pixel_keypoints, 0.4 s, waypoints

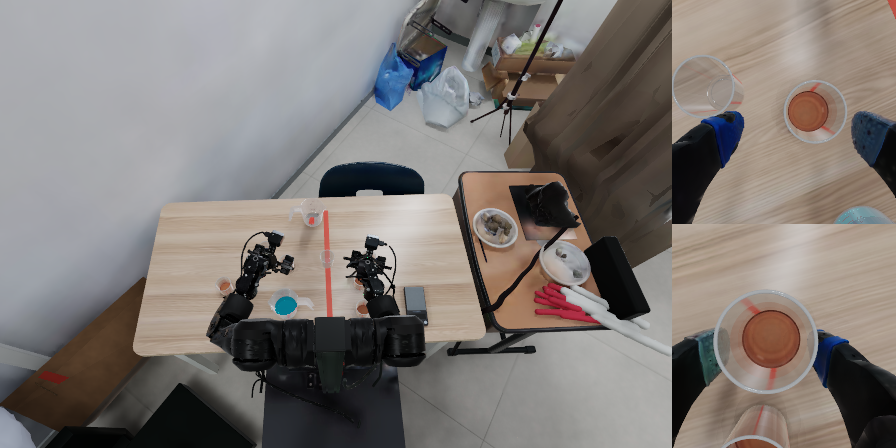R 117 126 1336, 12 -8 99, 97 21 -10, 49. L -196 112 1283, 21 -5 98, 92 34 -18, 70. Camera 1276, 2 -50 -87

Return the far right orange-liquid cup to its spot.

R529561510522549509537554510 L431556500457556499432540501
